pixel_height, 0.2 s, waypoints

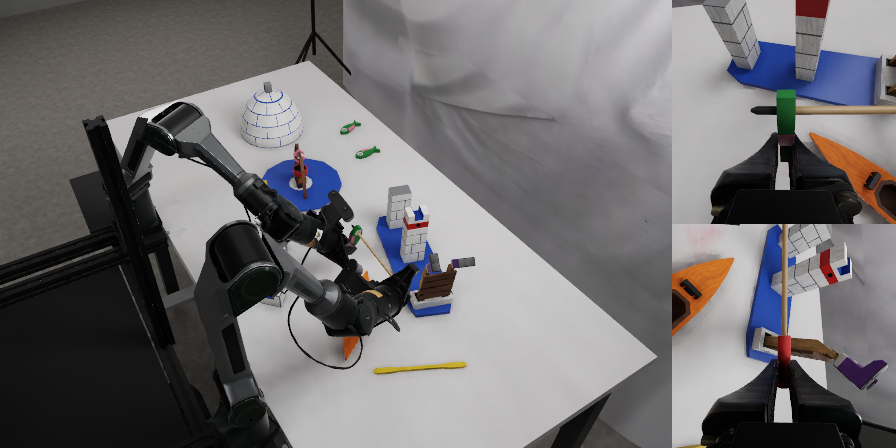R 120 890 753, 46 54 70, 56 -79 24, 11. L 23 924 905, 57 72 39, 49 7 -87, 10. Camera 1009, 0 69 73, 100 0 0

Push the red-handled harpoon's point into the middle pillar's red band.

R401292119500500500489 L352252086500501500490
